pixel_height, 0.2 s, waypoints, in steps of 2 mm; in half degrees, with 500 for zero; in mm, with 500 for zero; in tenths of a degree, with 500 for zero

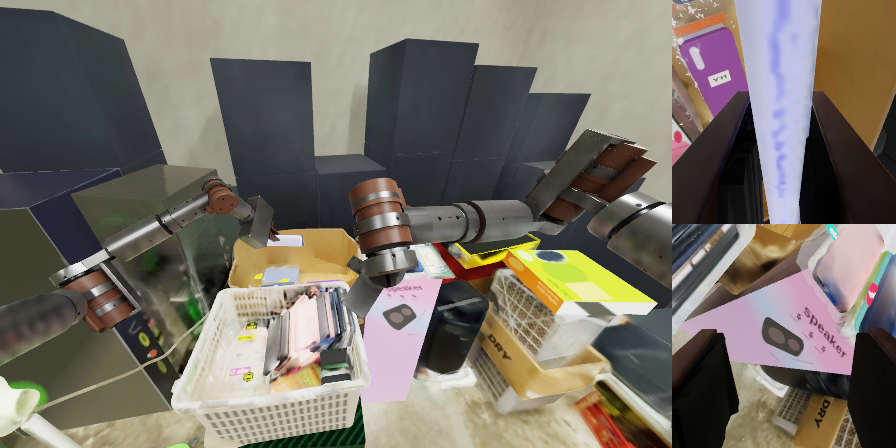R 78 355 390, 7 71 70, 58 -60 55, 35. L -212 432 682, 34 81 47, 2 -51 86, 10. Base. Camera 1416, 0 49 87, 100 0 0

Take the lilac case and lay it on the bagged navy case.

R370278530500500500499 L270236491499494499497 B500500502
